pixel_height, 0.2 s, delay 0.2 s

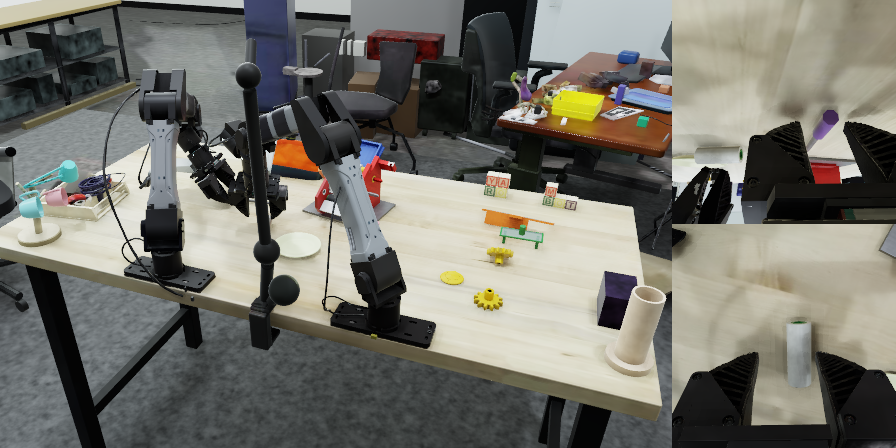R -190 691 1296, -2 92 39, 99 6 -9, 55. L -295 723 1449, 53 84 -12, 22 1 98, 43. Camera 740, 0 49 87, 100 0 0

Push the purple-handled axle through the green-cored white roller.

R265224017494498494499 L231196017500499500499
